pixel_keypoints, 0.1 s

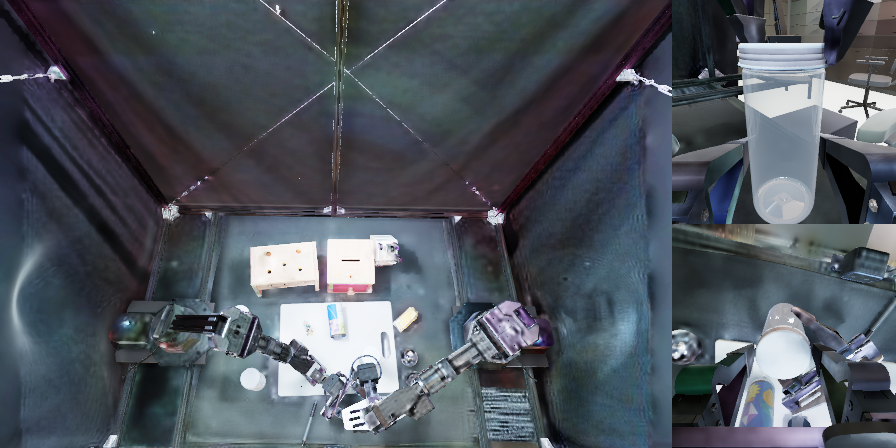R 86 497 988, -4 46 89, -98 15 -12, 53. L 85 529 1054, 78 58 -23, -62 69 -38, 46. Camera 1237, 2 -45 -89

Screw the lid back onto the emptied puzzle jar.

R539784505548778505518789504 L497740503525796506536770502
